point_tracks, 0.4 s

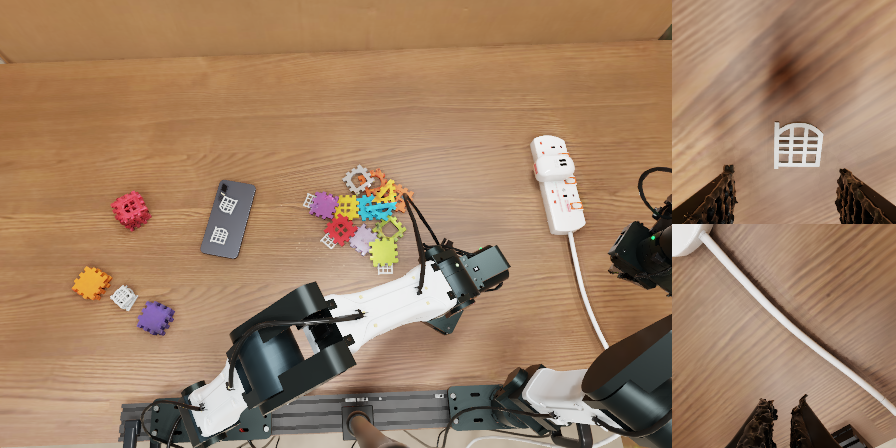R 458 74 779, 0 34 94, 77 60 -22, 5. L 156 151 861, 5 32 95, 86 47 -20, 46. Camera 908, -1 -33 -94
0: (668.0, 247.5, 0.666)
1: (613.0, 264.7, 0.781)
2: (627.2, 274.5, 0.776)
10: (433.1, 296.8, 0.747)
11: (440.2, 318.0, 0.854)
12: (406.9, 299.4, 0.867)

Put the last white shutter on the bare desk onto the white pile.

0: (668.1, 247.4, 0.666)
1: (613.2, 264.7, 0.781)
2: (627.1, 274.3, 0.776)
10: (438.9, 299.6, 0.760)
11: (445.0, 318.8, 0.868)
12: (412.4, 300.8, 0.880)
